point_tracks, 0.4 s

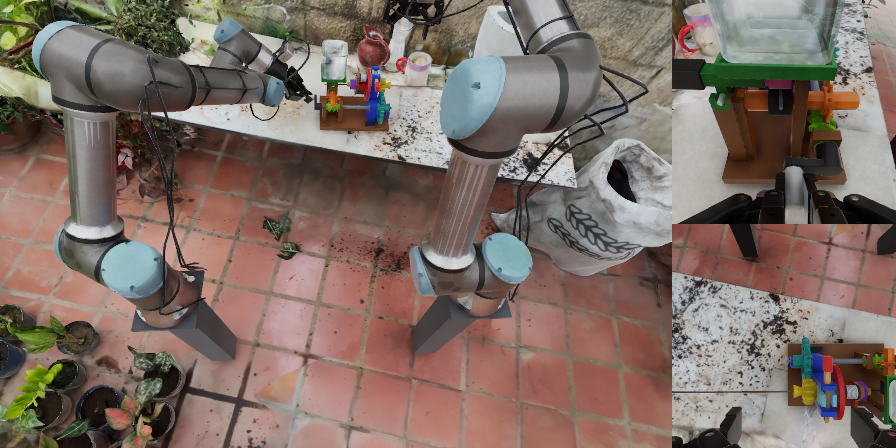R 191 -503 1019, -5 50 86, -100 -1 -6, 87. L -91 -408 1214, 67 36 66, 3 87 -50, 17. Camera 944, 2 -50 -87
0: (417.6, -9.0, 0.916)
1: (426.5, 37.7, 1.022)
2: (387.3, 36.3, 1.016)
10: (279.1, 73.9, 1.136)
11: (307.7, 101.0, 1.205)
12: (307.8, 92.9, 1.224)

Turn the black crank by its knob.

0: (417.6, -9.0, 0.916)
1: (426.6, 37.8, 1.022)
2: (387.1, 36.3, 1.016)
10: (280.2, 72.1, 1.108)
11: (309.5, 98.0, 1.181)
12: (309.5, 93.5, 1.191)
